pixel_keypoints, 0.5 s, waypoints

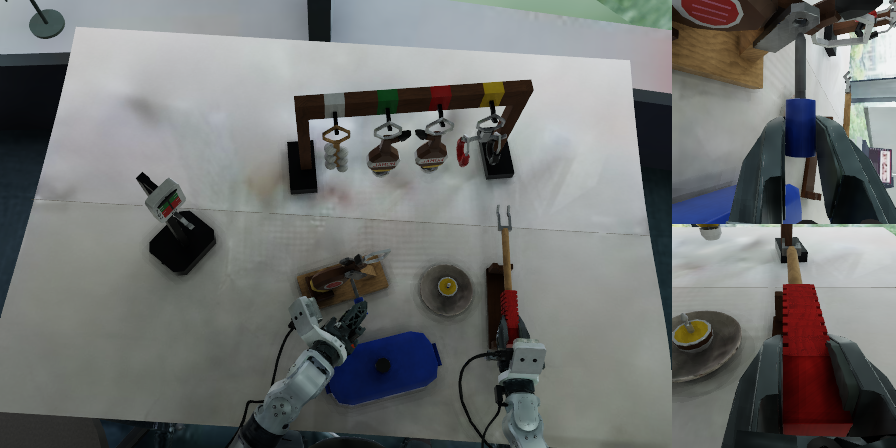R 306 171 1076, 5 -84 53, 100 5 -1, 22. L 41 145 1060, 51 -55 66, 47 -46 -75, 16. Camera 1132, 1 -37 -93

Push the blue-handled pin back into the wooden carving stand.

R681746500668644500680646500 L485693502525619507520625496
